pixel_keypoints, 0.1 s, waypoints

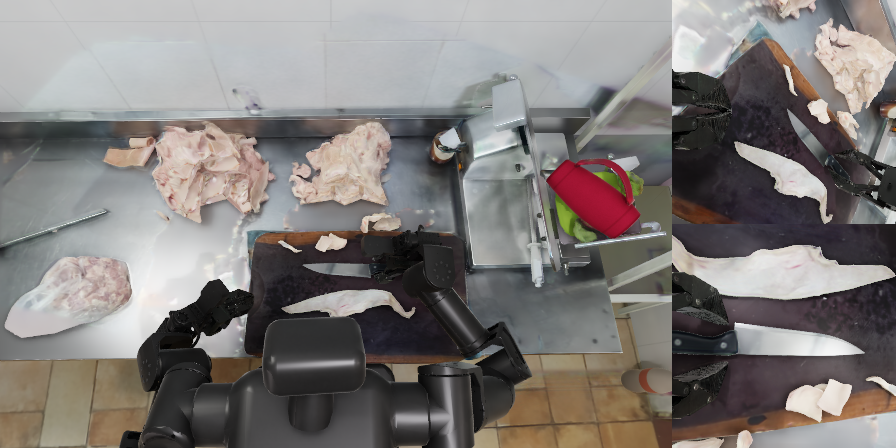R 116 125 1331, -35 32 88, -2 -94 34, 45. L -224 193 1211, 50 -15 85, 65 71 -26, 0. Camera 1343, 1 -35 -94

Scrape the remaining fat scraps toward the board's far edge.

R576554518545583502544550502 L382631500417614500412606500
